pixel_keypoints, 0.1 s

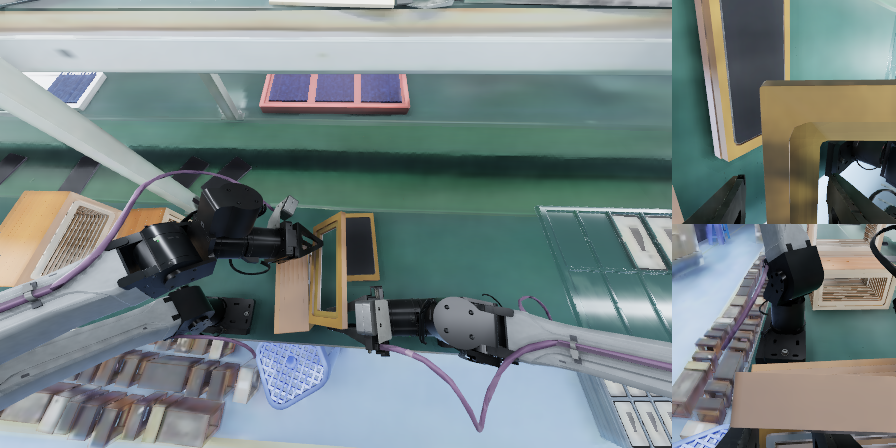R -2 170 339, -98 9 15, -3 -93 36, 22. L -52 48 418, 76 11 64, 64 -28 -72, 35. Camera 568, -2 -35 -94

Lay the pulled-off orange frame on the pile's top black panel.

R567638500499650512499631489 L422528502480530530475533470
